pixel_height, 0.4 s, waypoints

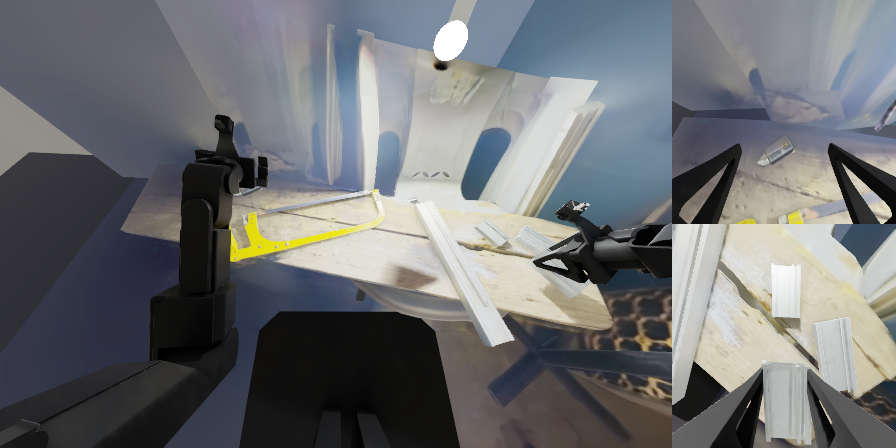R 453 422 154, -16 95 27, 84 -1 54, 45. L -240 359 382, -9 55 83, 99 16 0, 99. Base. Camera 484, -1 87 50, 100 2 0

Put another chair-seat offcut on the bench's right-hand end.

R536265032500500500455 L243164124500500499499
